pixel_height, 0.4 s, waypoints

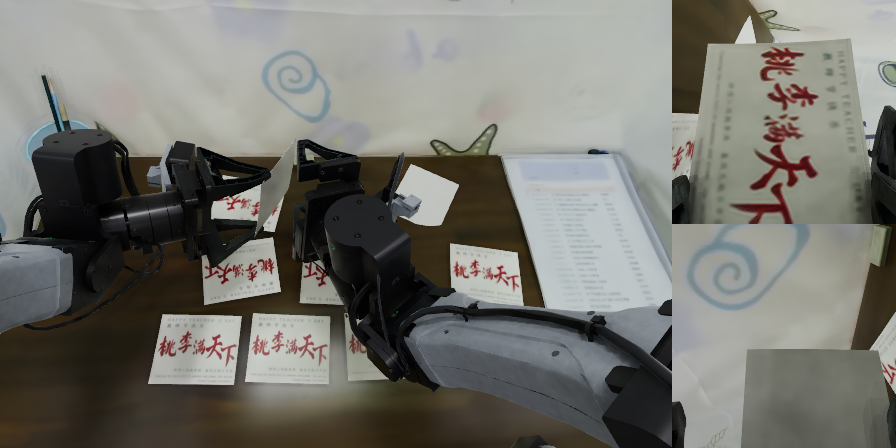R -12 432 307, -38 23 89, -6 96 -28, 98. L -73 441 277, 89 25 38, 16 -96 24, 89. Camera 580, 5 87 49, 100 -6 0

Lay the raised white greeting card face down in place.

R303184141498499504501 L255199155495496494497
